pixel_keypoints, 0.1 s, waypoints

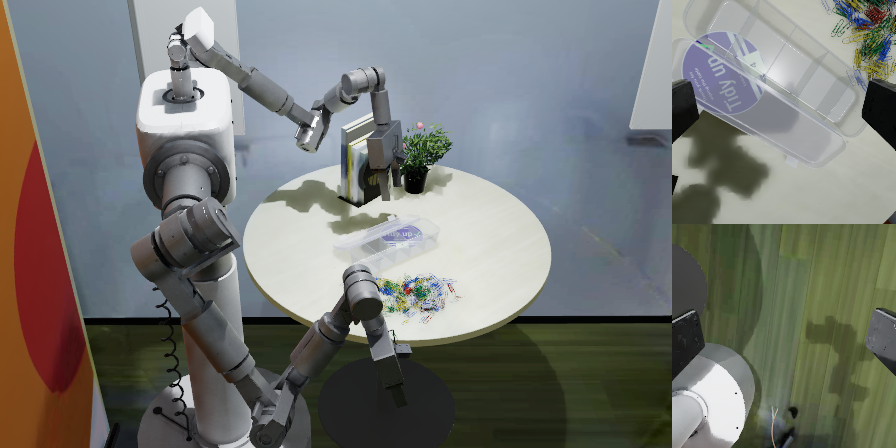R 129 346 1642, 28 77 58, 15 56 -81, 94. L 153 -96 2096, 15 91 38, -36 41 -84, 94. Camera 1297, 0 -83 -56

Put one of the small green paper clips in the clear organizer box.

R545684500 L551429489550503486570479482
